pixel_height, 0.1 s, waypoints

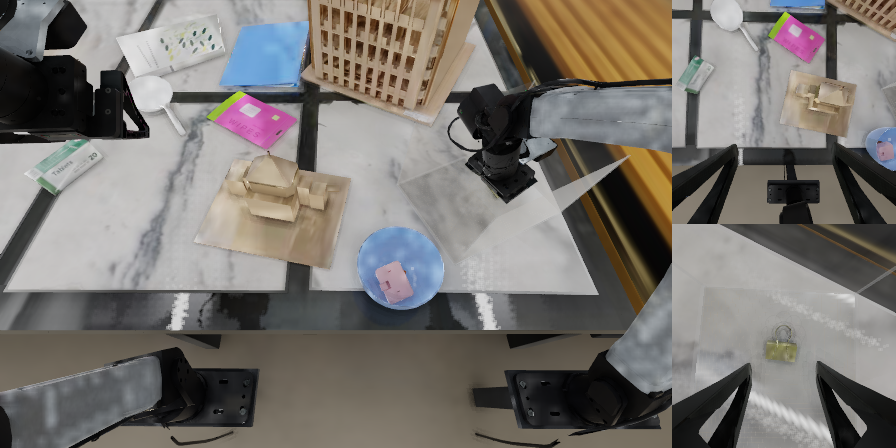R 345 513 392, 44 87 21, 49 -3 -87, 68. L -279 250 269, 1 89 45, 100 -2 3, 98. Camera 556, 0 87 50, 100 0 0

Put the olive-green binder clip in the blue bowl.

R499184031503511500501 L096129306500500500501
